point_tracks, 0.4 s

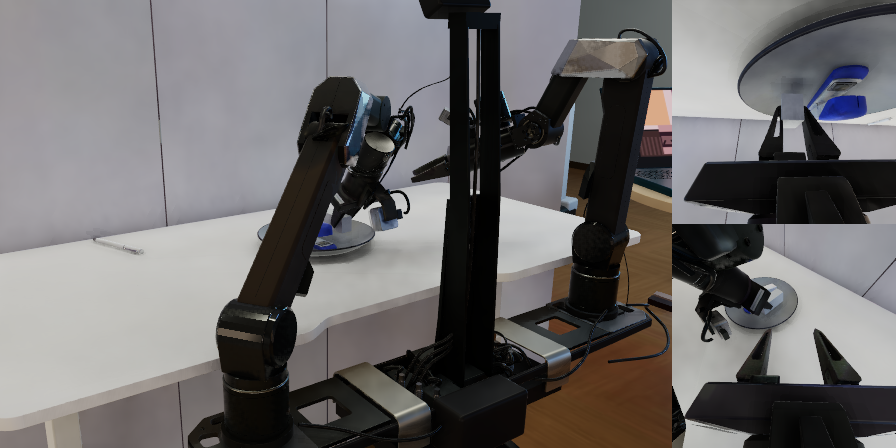R 161 -96 1269, -91 31 27, 18 -28 94, 57. L 10 -7 1255, -33 67 67, -78 21 -59, 25. Camera 386, 0 -96 -28
0: (479.9, 153.2, 1.237)
1: (418.3, 178.5, 1.232)
2: (420.7, 170.1, 1.305)
10: (363.5, 175.1, 1.175)
11: (331.9, 222.7, 1.242)
12: (350.1, 217.9, 1.268)

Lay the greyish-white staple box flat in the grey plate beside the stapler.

0: (480.0, 153.3, 1.237)
1: (418.3, 178.5, 1.232)
2: (420.7, 170.1, 1.305)
10: (361.5, 178.7, 1.178)
11: (332.3, 225.3, 1.248)
12: (346.3, 221.5, 1.268)
